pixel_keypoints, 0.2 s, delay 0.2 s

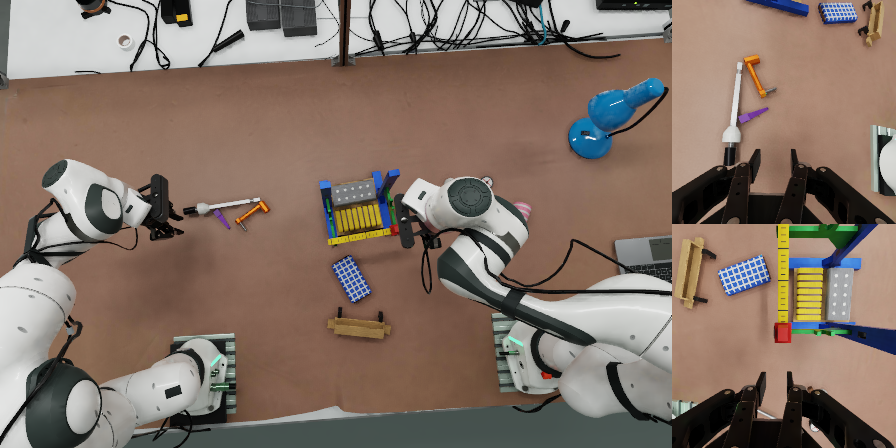R 225 3 950, 0 13 99, -18 -98 13, 29. L -453 4 1047, 35 30 89, 18 91 -38, 41. Camera 1203, 0 -14 -99

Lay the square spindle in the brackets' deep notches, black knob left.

R597491501586512502582489501 L294461569332490564331458558
